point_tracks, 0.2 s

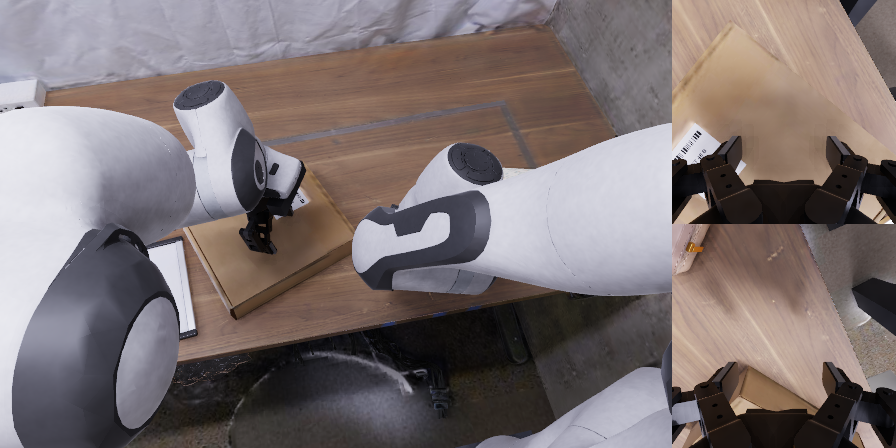R 95 65 868, -21 42 88, -31 83 -47, 74. L -104 11 895, 22 54 81, -32 83 -47, 74. Camera 897, 0 -49 -87
0: (413.4, 233.3, 0.762)
1: (396.3, 238.2, 0.890)
2: (382.4, 284.1, 0.846)
10: (255.8, 190.7, 0.798)
11: (269.1, 252.0, 0.873)
12: (288.3, 209.1, 0.917)

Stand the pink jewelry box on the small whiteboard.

0: (430.1, 229.7, 0.766)
1: (409.1, 235.0, 0.893)
2: (396.8, 280.8, 0.849)
10: (275.4, 188.9, 0.801)
11: (288.2, 250.3, 0.876)
12: (305.6, 207.4, 0.920)
